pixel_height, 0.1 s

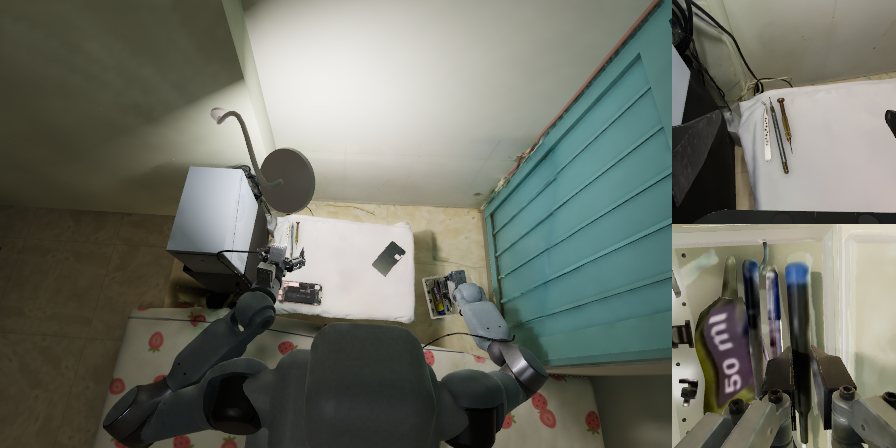R 487 1576 342, 6 97 25, 99 -10 13, 12. L -139 1124 399, 17 56 81, 98 2 -22, 101. Camera 1596, 1 92 38, 100 -1 0

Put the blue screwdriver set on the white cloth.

R449290064501500499488
